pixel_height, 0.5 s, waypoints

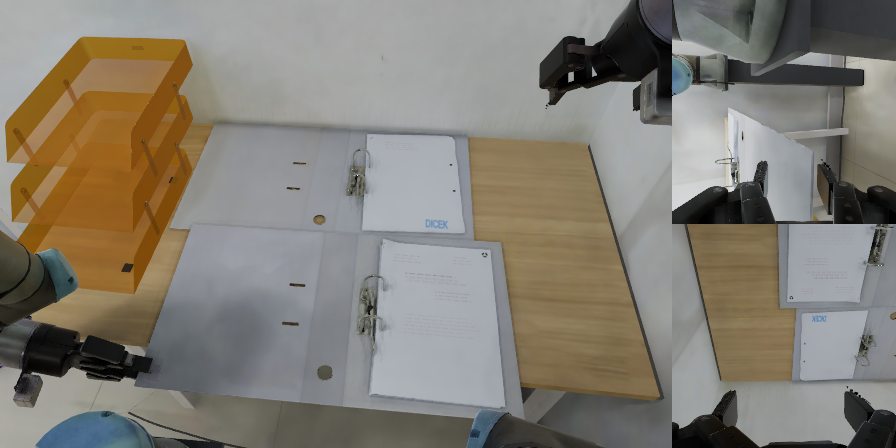R 278 346 448, 5 88 48, -99 0 11, 87. L -358 757 304, 92 37 -9, -37 93 4, 43. Camera 774, -4 78 62, 100 5 0

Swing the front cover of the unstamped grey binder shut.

L146357073500500505501
